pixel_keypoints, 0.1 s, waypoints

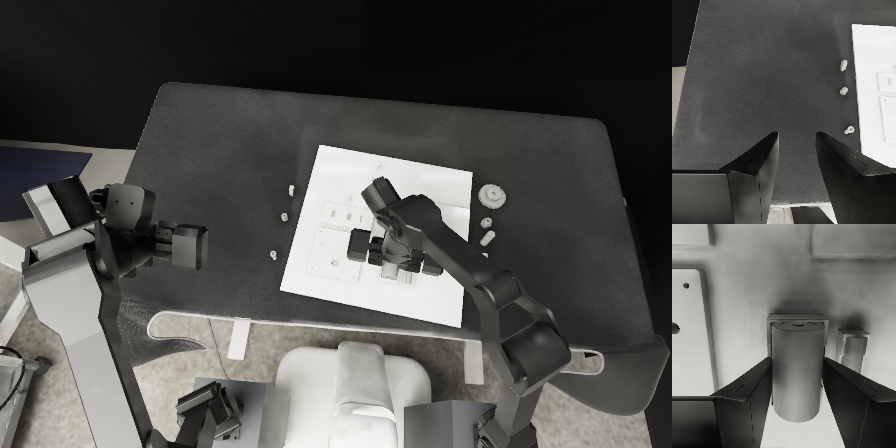R 117 82 865, 0 37 93, 98 18 -7, 28. L -271 9 647, 8 -24 97, 99 12 -5, 25. Camera 854, 2 -43 -90

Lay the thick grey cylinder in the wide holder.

R563531502544556501564561502 L287542501346511501316505501
